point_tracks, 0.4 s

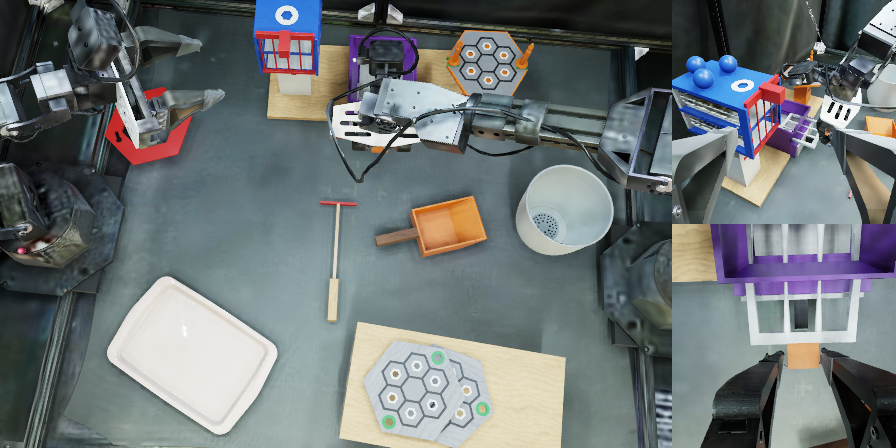R 68 -123 937, 0 6 100, 100 4 0, 26. L -160 -186 731, 87 -30 39, 42 87 -26, 65. Camera 916, 1 -30 -96
0: (386.4, 127.3, 0.817)
1: (365.4, 143.8, 0.937)
2: (394.8, 145.0, 0.936)
10: (102.4, 91.4, 0.684)
11: (216.7, 98.3, 0.719)
12: (191.2, 41.8, 0.742)

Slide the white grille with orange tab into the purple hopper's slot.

0: (387.2, 109.0, 0.825)
1: (369.8, 127.8, 0.945)
2: (391.7, 128.8, 0.944)
10: (102.4, 91.5, 0.684)
11: (216.7, 98.5, 0.719)
12: (191.2, 42.0, 0.742)
